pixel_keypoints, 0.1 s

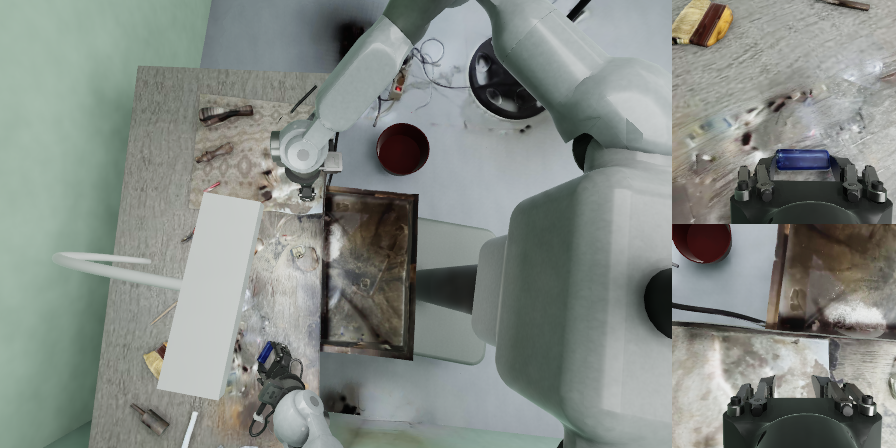R -76 -92 958, -5 16 99, 5 99 -16, 43. L -187 346 951, -44 -12 89, 49 -86 13, 61. Camera 1105, 0 -15 -99

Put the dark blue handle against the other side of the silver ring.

R470430500472431501472468499 L445723473440671476425706478
